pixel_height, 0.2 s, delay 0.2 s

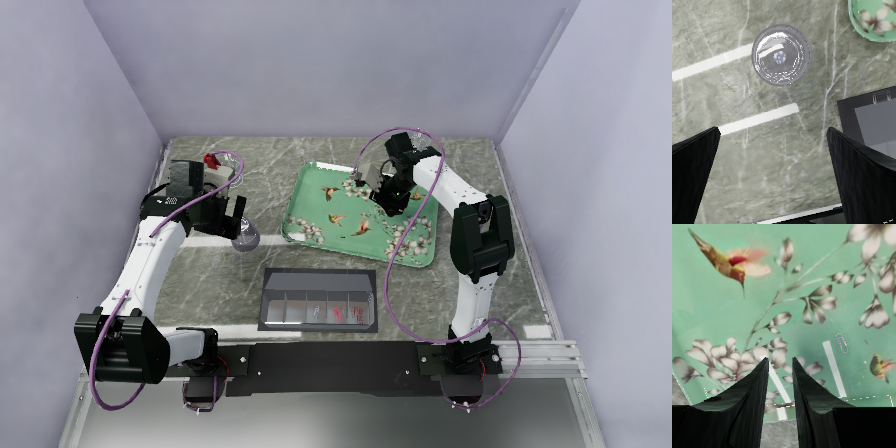R 161 868 570, -33 94 14, 32 -3 95, 18. L -274 780 466, 15 83 54, 96 1 -29, 86. Camera 948, 1 86 52, 100 -1 0

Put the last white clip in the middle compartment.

R398200059495452506499 L222225168500500500500
